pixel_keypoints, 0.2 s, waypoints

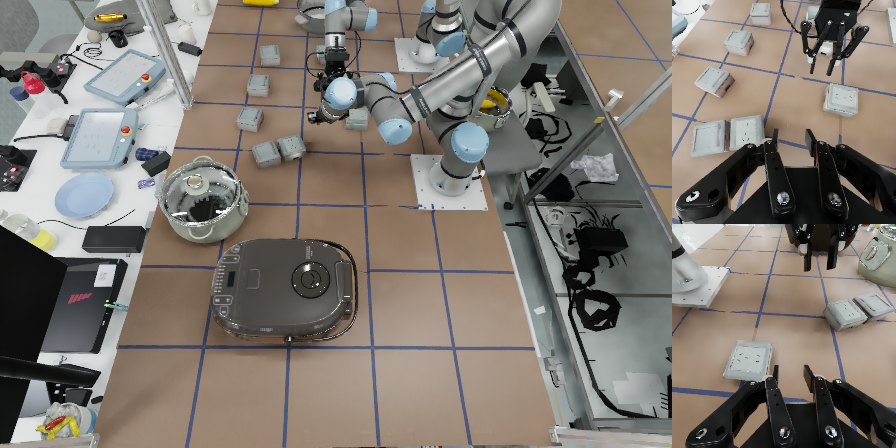R -2 -496 1348, 1 91 41, -99 5 -9, 43. L -39 -360 1199, -18 -5 98, 97 -16 17, 44. Camera 1033, 5 -48 -87

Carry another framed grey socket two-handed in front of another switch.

R519264543526313530508311532 L494333500497345499481348501
